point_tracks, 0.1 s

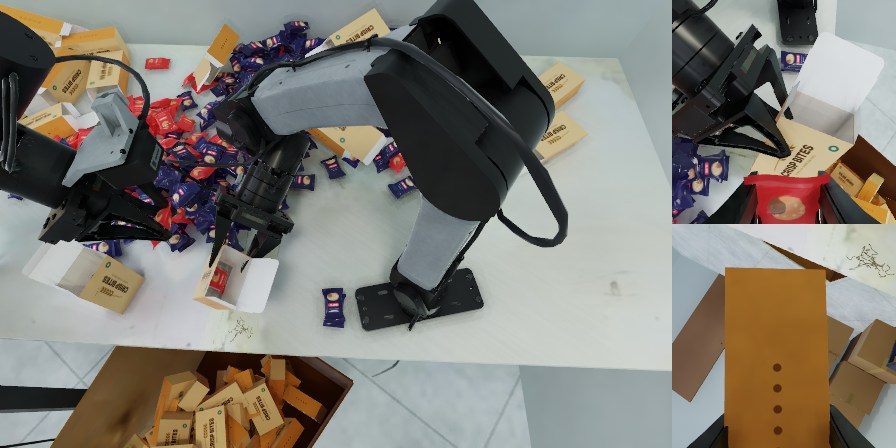R -145 51 491, -45 89 10, 84 38 38, 40. L -191 -4 394, 63 40 67, 9 81 -57, 29. Camera 599, -1 -44 -90
0: (267.4, 182.1, 0.478)
1: (207.8, 253.9, 0.479)
2: (250.2, 269.1, 0.502)
10: (28.6, 164.0, 0.314)
11: (156.1, 238.7, 0.380)
12: (164.4, 202.6, 0.408)

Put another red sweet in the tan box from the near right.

0: (267.4, 182.1, 0.478)
1: (208.4, 254.1, 0.479)
2: (249.6, 268.9, 0.502)
10: (57.7, 173.5, 0.305)
11: (183.2, 251.5, 0.360)
12: (197.0, 219.0, 0.379)
